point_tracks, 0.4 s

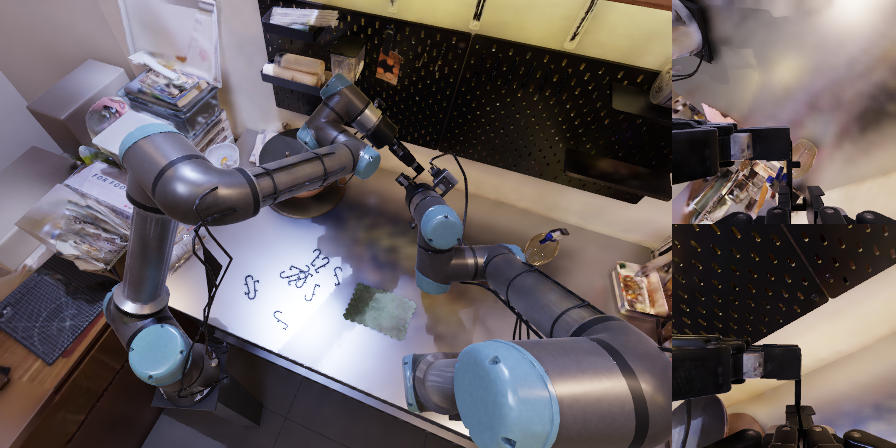R 200 -107 996, -2 -38 93, 74 61 27, 4. L 221 -150 997, 74 62 27, 0 -40 92, 15. Camera 1038, 0 -56 -83
0: (420.7, 198.2, 0.885)
1: (407.2, 181.2, 0.992)
2: (413.5, 187.1, 0.999)
10: (386.7, 138.0, 0.964)
11: (416.8, 166.6, 1.013)
12: (419.4, 170.0, 0.980)

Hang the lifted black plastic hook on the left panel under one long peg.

0: (421.0, 198.2, 0.885)
1: (408.2, 181.7, 0.993)
2: (413.3, 186.5, 0.998)
10: (377.3, 127.3, 0.949)
11: (407.9, 156.4, 1.002)
12: (411.0, 160.5, 0.960)
